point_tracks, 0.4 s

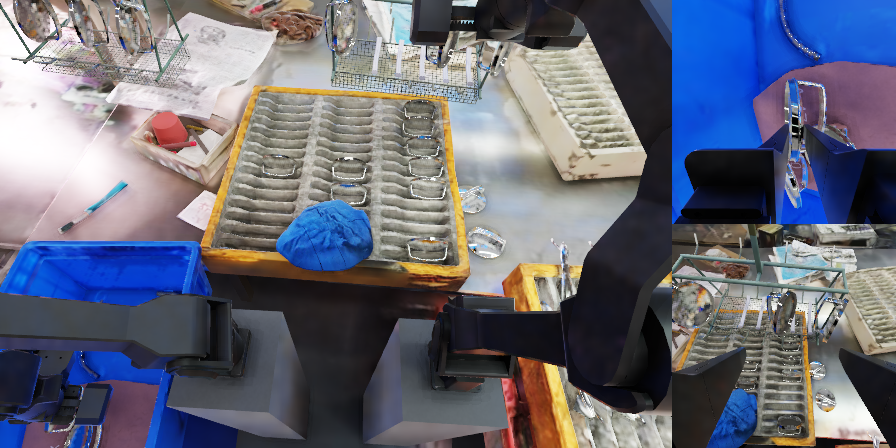R 181 -247 470, 5 -26 96, 100 5 -3, 86. L -498 326 643, -36 51 79, 93 18 31, 11. Camera 737, 1 -54 -84
0: (516.6, 2.5, 0.354)
1: (435.2, 31.0, 0.472)
2: (518.2, 33.8, 0.468)
10: (34.4, 399.8, 0.549)
11: (64.6, 408.6, 0.648)
12: (44.0, 408.1, 0.638)

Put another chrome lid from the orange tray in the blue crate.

0: (516.6, 2.6, 0.354)
1: (435.2, 30.9, 0.471)
2: (518.2, 33.8, 0.468)
10: (38.2, 400.5, 0.556)
11: (65.7, 409.1, 0.654)
12: (48.8, 408.8, 0.646)
